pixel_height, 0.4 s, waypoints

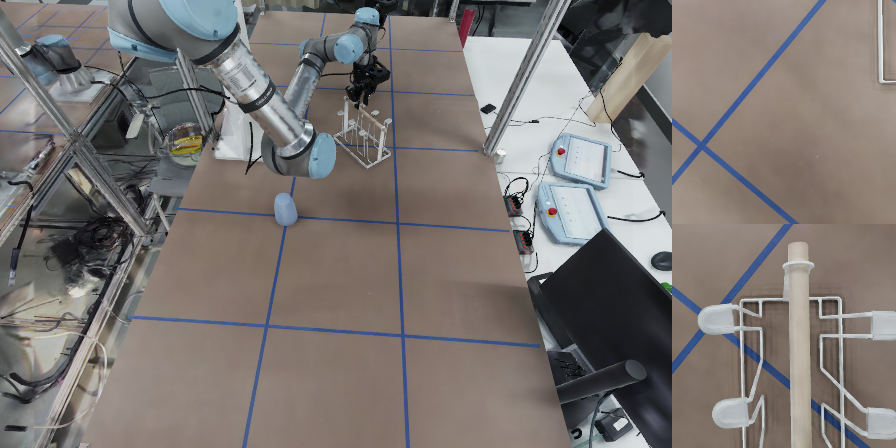R 100 804 1129, 1 100 0, -81 0 -58, 37. L 146 718 1442, 0 100 0, -81 0 -59, 37. Camera 1006, 0 81 58, 100 -1 0

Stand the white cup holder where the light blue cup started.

R364112174500499500501 L371039287500500500501
